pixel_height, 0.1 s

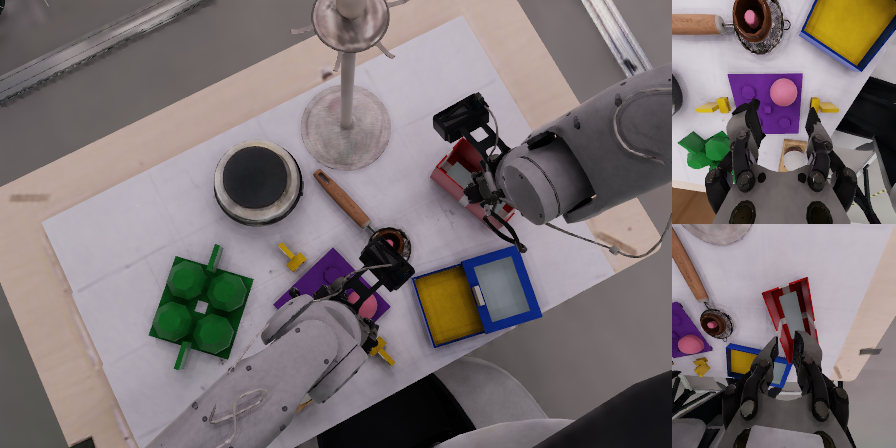R 212 922 230, -14 97 21, 86 1 51, 20. L 28 952 42, 22 95 21, 70 0 -72, 59. Camera 1024, 0 98 18, 100 0 0

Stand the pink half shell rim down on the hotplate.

R495172105500487499499 L356312072500500500501
